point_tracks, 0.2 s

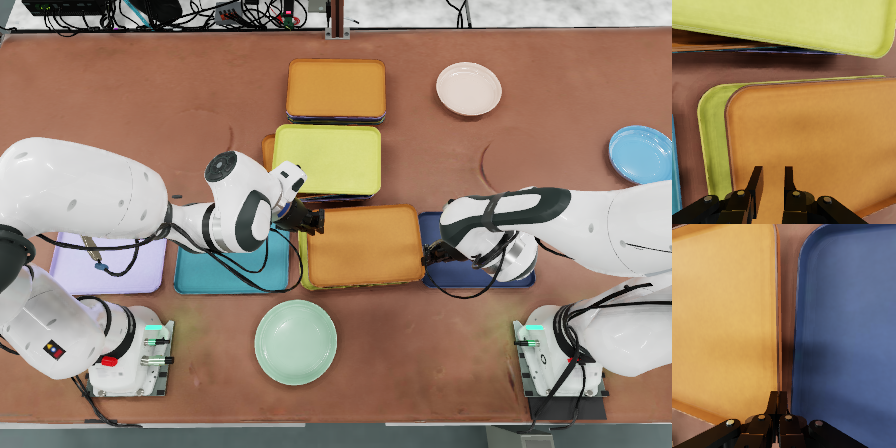R 229 93 1017, -42 36 83, 91 10 41, 4. L -51 14 1004, 44 32 84, 90 -18 -40, 21. Camera 1043, -1 -36 -93
0: (458.7, 245.7, 0.917)
1: (423.0, 260.6, 1.013)
2: (430.6, 261.1, 1.022)
10: (290.0, 213.3, 0.903)
11: (323.0, 228.3, 0.996)
12: (308.5, 231.1, 1.012)

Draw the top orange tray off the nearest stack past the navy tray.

0: (481.7, 247.1, 0.908)
1: (443.3, 260.7, 1.004)
2: (449.6, 261.5, 1.012)
10: (290.2, 213.9, 0.907)
11: (323.2, 228.9, 1.000)
12: (308.5, 231.7, 1.016)
